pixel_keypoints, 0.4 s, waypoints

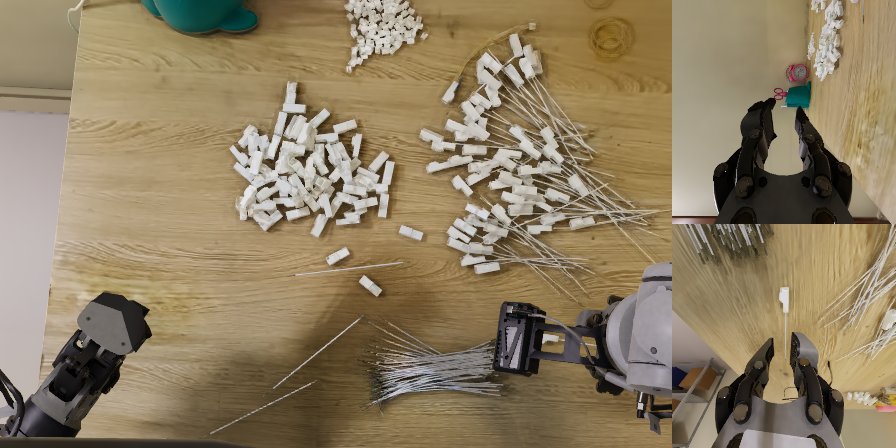R 276 131 927, 0 19 98, 17 -97 19, 22. L -197 85 839, 58 -81 14, 0 18 98, 25. Camera 965, 0 -18 -98

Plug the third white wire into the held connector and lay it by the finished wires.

R823662413776706424781637425 L219788500301635503289630497
